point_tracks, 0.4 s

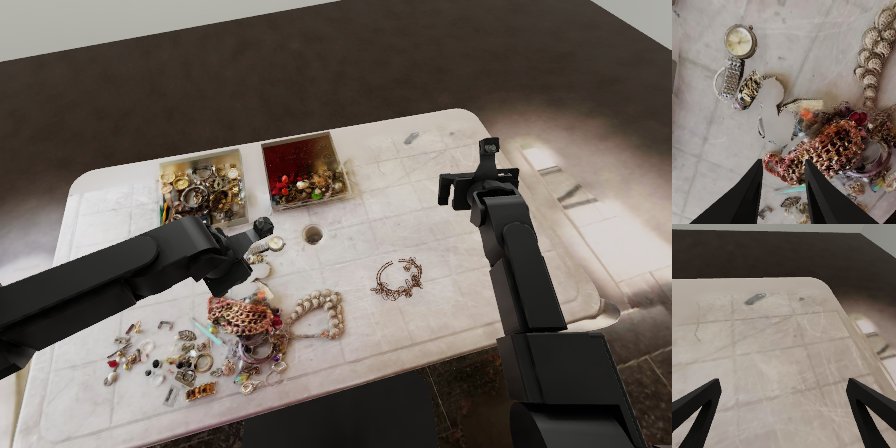R 282 -102 639, 7 -50 86, 99 -6 -11, 99. L -187 91 565, 6 36 93, 61 72 -32, 32. Base. Camera 650, 1 -50 -87
0: (488.6, 200.9, 0.535)
1: (439.0, 178.8, 0.646)
2: (497.0, 174.2, 0.632)
10: (208.2, 255.6, 0.453)
11: (244.3, 283.2, 0.556)
12: (230.4, 261.9, 0.573)
base: (0.000, 0.000, 0.000)

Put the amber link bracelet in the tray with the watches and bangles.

0: (488.6, 200.9, 0.535)
1: (438.9, 178.8, 0.646)
2: (496.9, 174.2, 0.632)
10: (190.5, 279.2, 0.431)
11: (228.9, 306.6, 0.532)
12: (216.9, 282.1, 0.550)
